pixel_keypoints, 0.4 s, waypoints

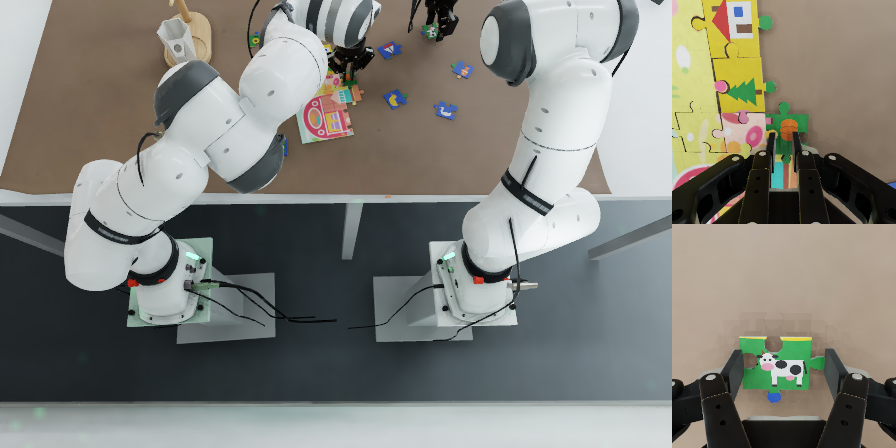R 290 -569 1142, -1 33 94, 34 89 -31, 64. L 33 -418 1095, -3 33 94, 98 -18 9, 20. Camera 913, 1 -33 -94

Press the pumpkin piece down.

R609159500593199499603226501 L515234505518281504508283505
